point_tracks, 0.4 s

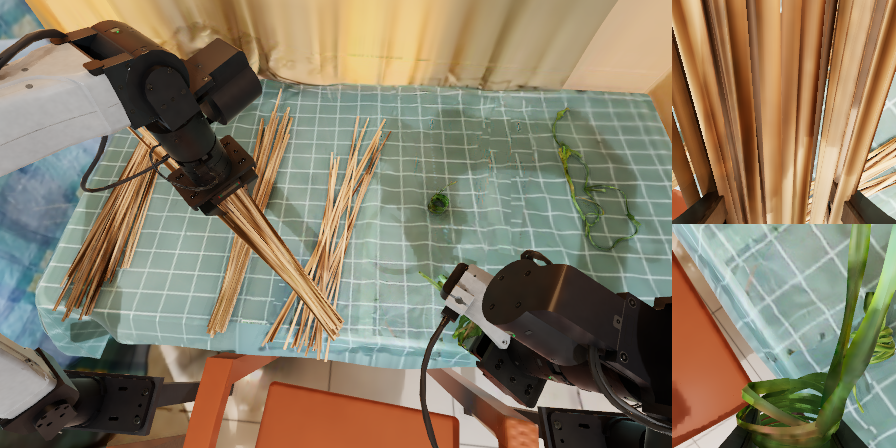R 178 144 404, -21 25 95, 62 -71 33, 29. L -162 -37 501, 5 41 91, 74 -63 24, 43. Camera 564, -4 -43 -90
0: (558.0, 349.1, 0.291)
1: (466.2, 353.5, 0.396)
2: (484.7, 321.4, 0.413)
10: (200.1, 154.1, 0.392)
11: (249.8, 188.4, 0.508)
12: (217.4, 212.7, 0.493)

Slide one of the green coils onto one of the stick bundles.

0: (514.2, 332.8, 0.297)
1: (441.5, 333.1, 0.407)
2: (448.9, 320.1, 0.414)
10: (239.5, 165.7, 0.391)
11: (266.8, 207.1, 0.502)
12: (258.8, 216.6, 0.495)
